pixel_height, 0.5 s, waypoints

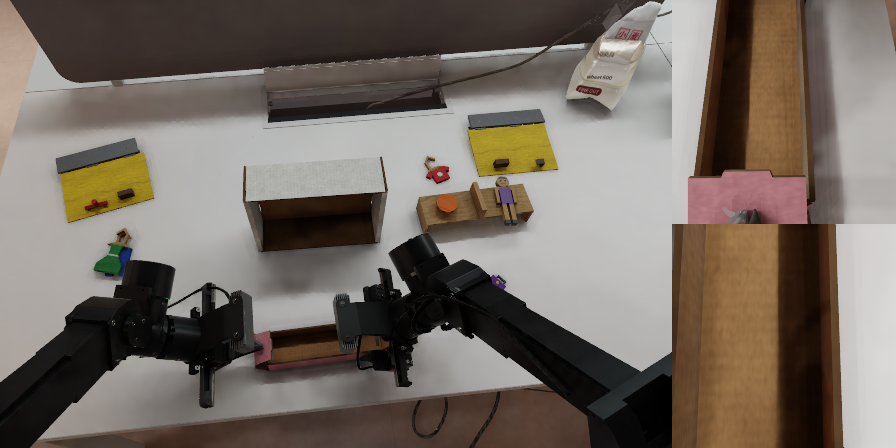R 39 744 220, -56 83 -5, -9 -1 100, 53. L -123 711 200, 76 65 9, 11 0 -99, 0. Camera 756, 0 87 50, 100 0 0

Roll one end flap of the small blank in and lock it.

R361343011500497501459 L242348056509488512500
